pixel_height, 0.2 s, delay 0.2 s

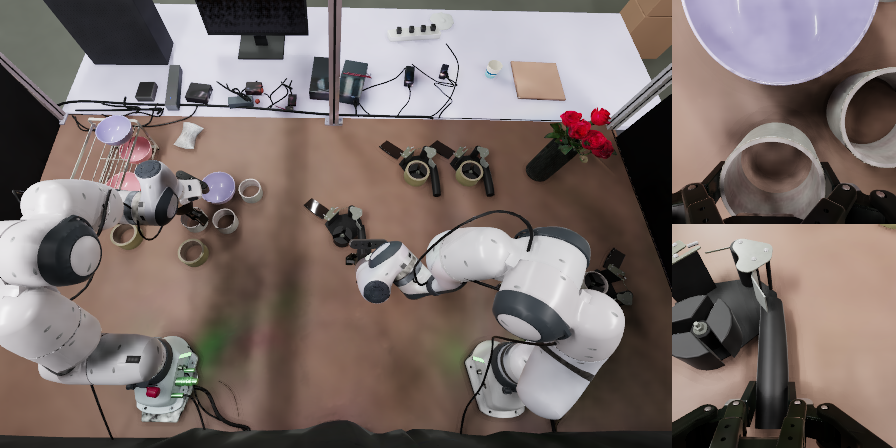R 113 1157 359, -1 83 56, 100 0 1, 32. L -511 1138 486, -1 100 0, 89 1 -46, 85. Camera 1182, 1 92 38, 100 -1 0

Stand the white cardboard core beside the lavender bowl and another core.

R363254025500500500468 L196217040500501499460
